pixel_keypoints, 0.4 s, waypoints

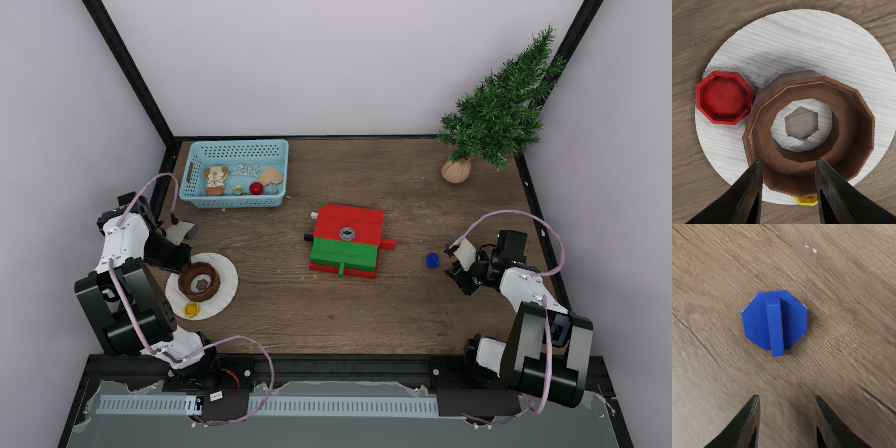R 302 118 990, -38 2 93, 75 -58 32, 28. L -381 106 953, 15 44 88, 95 17 -25, 28. Camera 952, -2 -52 -85

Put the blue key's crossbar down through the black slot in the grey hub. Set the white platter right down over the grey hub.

R649570496606572490619551495 L318533508347568508332564500
